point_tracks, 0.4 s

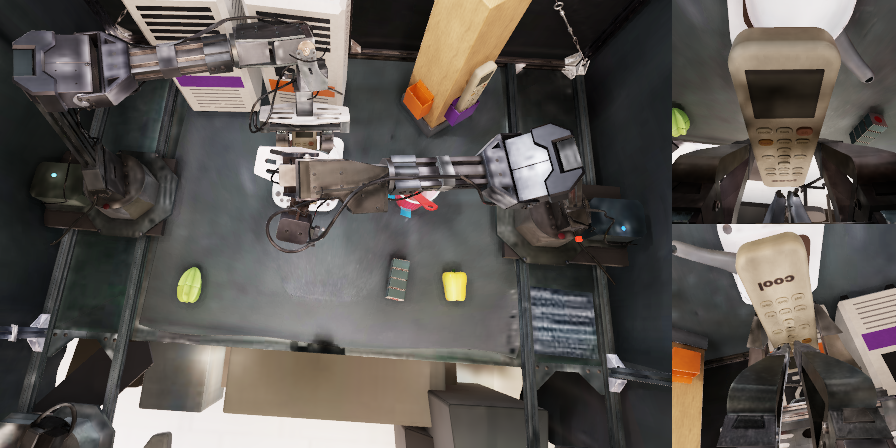R -54 -107 679, -9 -23 97, -97 -22 -14, 0. L -58 -109 722, -3 67 74, 100 -3 7, 45. Camera 873, 1 -26 -97
0: (306.1, 169.2, 0.563)
1: (310.8, 164.2, 0.680)
2: (299.6, 161.5, 0.677)
10: (303.0, 107.7, 0.633)
11: (322.4, 164.9, 0.724)
12: (287.6, 165.6, 0.720)

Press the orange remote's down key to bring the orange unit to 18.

0: (307.4, 168.8, 0.550)
1: (310.6, 163.1, 0.667)
2: (299.2, 160.3, 0.664)
10: (304.8, 110.6, 0.647)
11: (309.5, 167.2, 0.735)
12: (298.9, 167.3, 0.733)
